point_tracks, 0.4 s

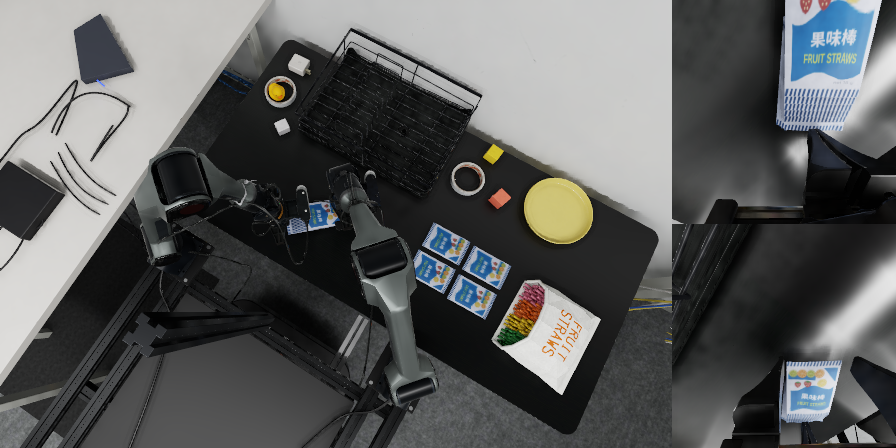R 18 -40 1078, 1 24 97, 16 96 -24, 84. L -142 -6 1090, 8 19 98, 16 97 -21, 0. Camera 1081, 0 -21 -98
0: (343.1, 195.3, 0.961)
1: (339.6, 190.9, 1.090)
2: (346.1, 227.7, 1.066)
10: (272.8, 211.6, 0.972)
11: (283.8, 225.2, 1.088)
12: (282.8, 218.0, 1.092)

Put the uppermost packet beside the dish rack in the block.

0: (342.8, 197.2, 0.972)
1: (339.5, 191.8, 1.100)
2: (346.2, 228.5, 1.077)
10: (273.8, 211.6, 0.975)
11: (284.6, 225.0, 1.090)
12: (283.7, 217.9, 1.094)
